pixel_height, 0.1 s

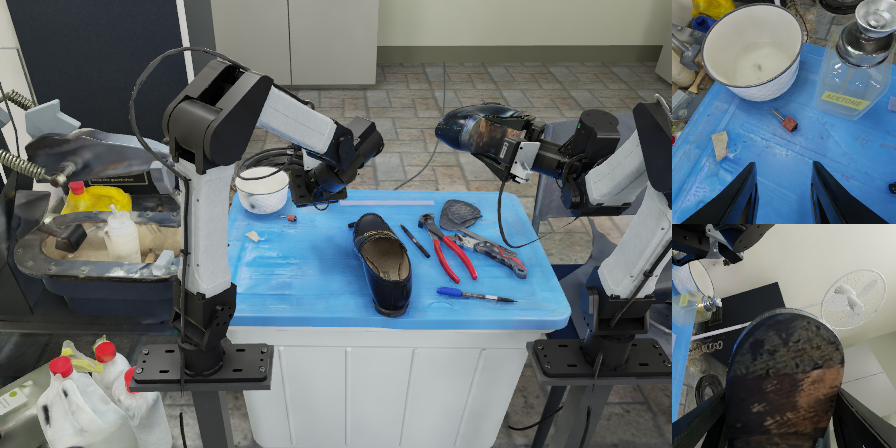R 265 460 929, -85 -9 51, 20 -96 18, 64. L -62 602 960, -38 68 63, 90 13 41, 35. Camera 702, 0 57 82, 100 0 0

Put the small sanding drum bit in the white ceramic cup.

R485138241500500500460 L304209062514462495499
